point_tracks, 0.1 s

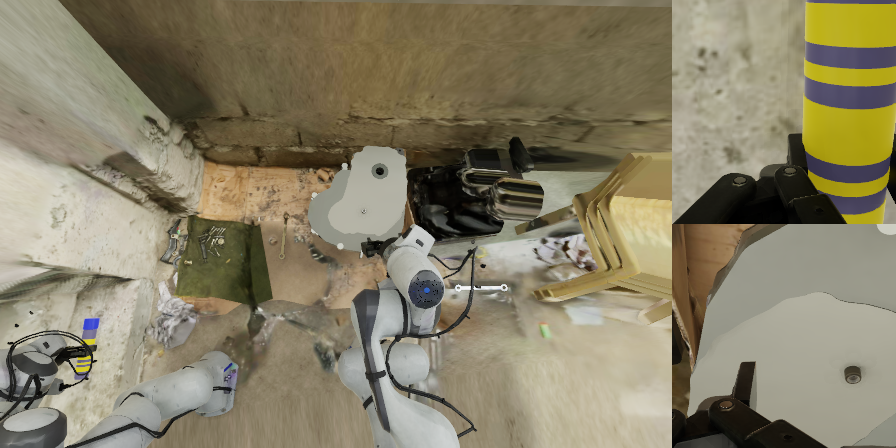R 143 43 867, -6 -23 97, -99 14 -3, 88. L -887 445 1039, 2 24 97, -100 1 2, 41. Camera 1236, 0 -27 -96
0: (394.2, 251.5, 0.750)
1: (401.9, 235.9, 0.868)
2: (366.0, 241.0, 0.865)
10: (54.9, 355.3, 0.923)
11: (78.7, 348.8, 1.040)
12: (95.5, 348.7, 1.039)

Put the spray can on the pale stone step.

10: (56.2, 355.5, 0.933)
11: (84.3, 349.8, 1.049)
12: (89.9, 349.9, 1.049)
